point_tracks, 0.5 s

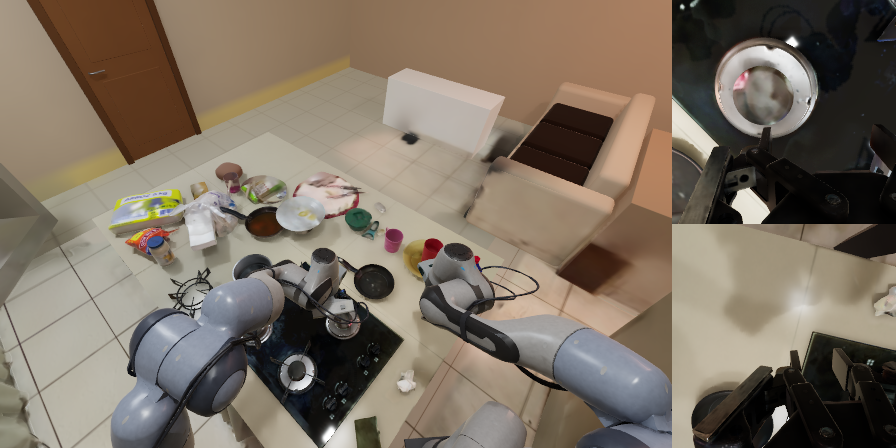R 308 302 994, 0 68 73, -45 65 -61, 35. L -31 325 1109, 1 68 73, -98 15 -13, 88. Camera 1139, 0 -68 -73
0: (435.8, 295.3, 0.906)
1: (429.0, 306.3, 1.010)
2: (424.7, 320.0, 0.977)
10: (326.6, 294.0, 1.021)
11: (313.6, 312.8, 1.102)
12: (341.7, 307.4, 1.115)

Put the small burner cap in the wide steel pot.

0: (435.8, 295.2, 0.906)
1: (429.1, 306.3, 1.010)
2: (424.8, 319.9, 0.977)
10: (344.4, 297.2, 1.023)
11: (329.7, 316.3, 1.102)
12: (357.0, 309.4, 1.121)
